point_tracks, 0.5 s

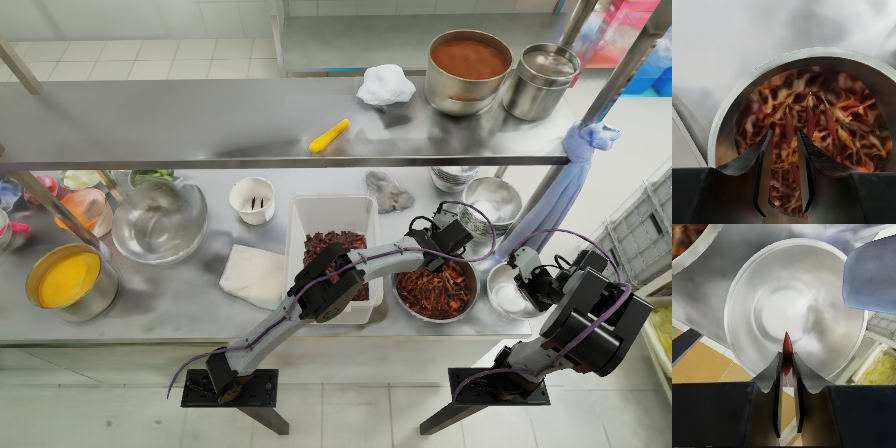R 489 180 1021, -18 2 98, 77 -62 15, 9. L 249 97 1082, 24 -5 97, 92 32 -21, 23. Camera 1087, -2 -54 -84
0: (560.9, 302.6, 0.903)
1: (522.5, 297.9, 1.018)
2: (530.2, 290.7, 1.023)
10: (426.7, 266.6, 0.966)
11: (435.4, 262.5, 1.078)
12: (420.0, 257.1, 1.087)

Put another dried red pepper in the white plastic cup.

0: (561.0, 302.6, 0.903)
1: (522.8, 297.6, 1.019)
2: (529.9, 291.0, 1.023)
10: (427.5, 270.8, 0.970)
11: (436.2, 266.3, 1.081)
12: (420.6, 260.8, 1.091)
